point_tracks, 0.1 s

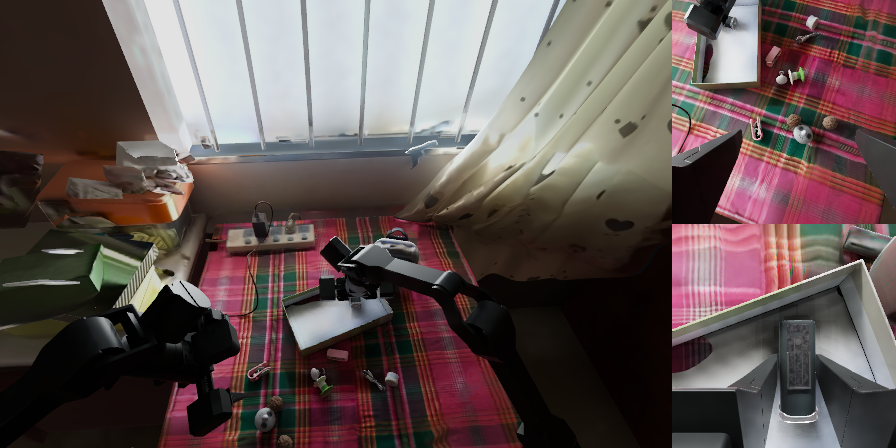R 50 187 957, -2 39 92, 100 -4 4, 27. L -173 246 600, 47 44 77, 38 68 -62, 86. Camera 830, 0 -71 -71
0: (358.2, 282.7, 0.847)
1: (346.0, 294.0, 0.956)
2: (363.4, 293.1, 0.958)
10: (175.0, 360.2, 0.507)
11: (240.0, 401.5, 0.567)
12: (227.1, 342.3, 0.633)

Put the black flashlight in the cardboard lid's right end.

0: (358.8, 281.6, 0.839)
1: (343.5, 293.4, 0.947)
2: (366.7, 292.1, 0.950)
10: (175.1, 360.1, 0.508)
11: (240.1, 401.4, 0.567)
12: (227.1, 342.2, 0.633)
